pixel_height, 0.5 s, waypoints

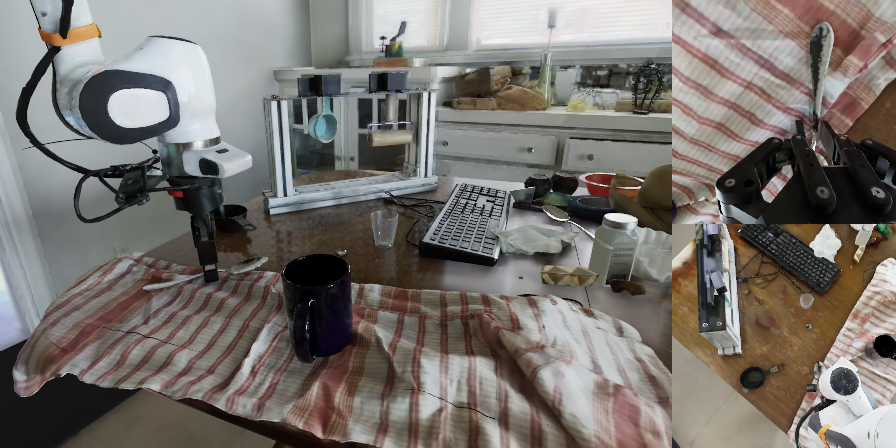R -216 312 598, -1 100 0, -33 0 94, 21. Camera 337, -1 37 93, 100 3 0

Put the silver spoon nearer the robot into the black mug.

R210271025500500500501
